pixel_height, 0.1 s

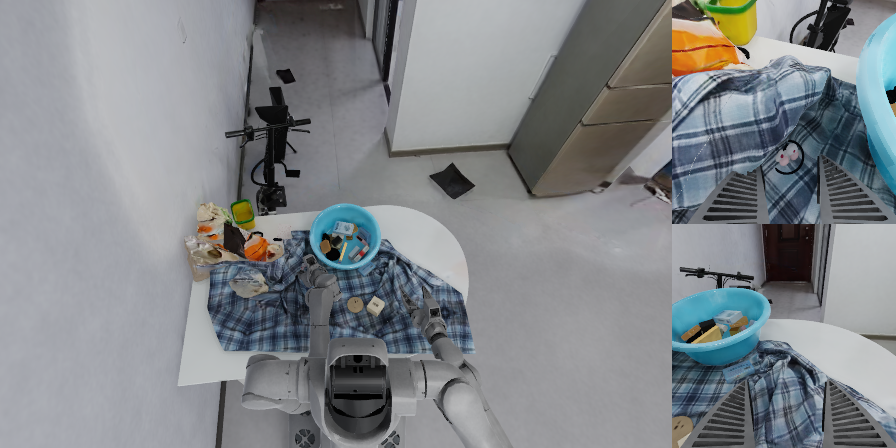R 294 1268 544, -16 44 88, 98 0 17, 77. L -140 1389 705, -34 73 60, 87 0 50, 59. Camera 1444, 0 83 56, 100 0 0

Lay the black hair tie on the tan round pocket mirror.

R413291175500500500501 L306268046508497505501
